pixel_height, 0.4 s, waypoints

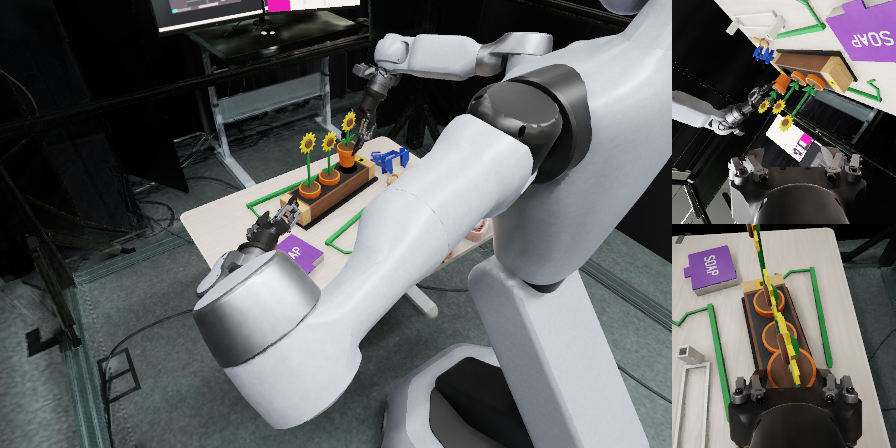R 27 690 1097, -43 86 -28, -54 0 84, 63. L -123 572 689, 13 14 98, -80 60 3, 77. Camera 825, -1 67 74, 100 1 0

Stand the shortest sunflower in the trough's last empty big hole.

R348151125501501499460 L281206252500500500501
